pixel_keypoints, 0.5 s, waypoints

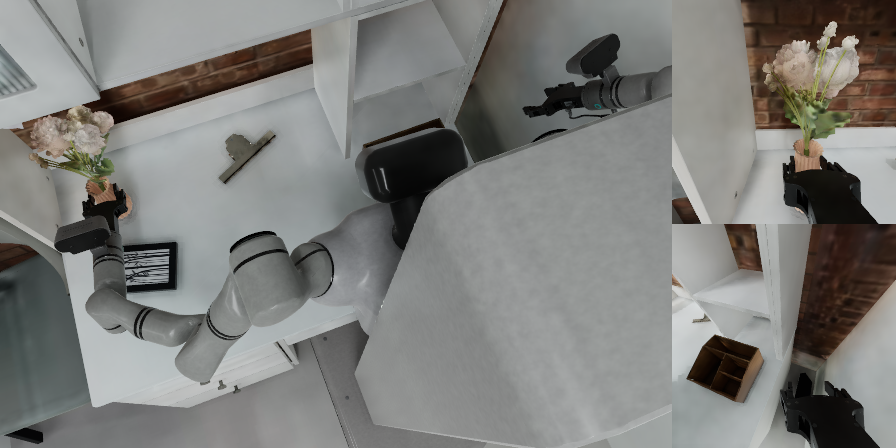R 438 -263 1143, -37 -13 92, 75 -62 21, 64. L -512 -65 1180, -32 -72 62, 94 -31 12, 50. Camera 1203, 0 -34 -94

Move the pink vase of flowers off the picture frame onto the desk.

L275517513280455510265462514
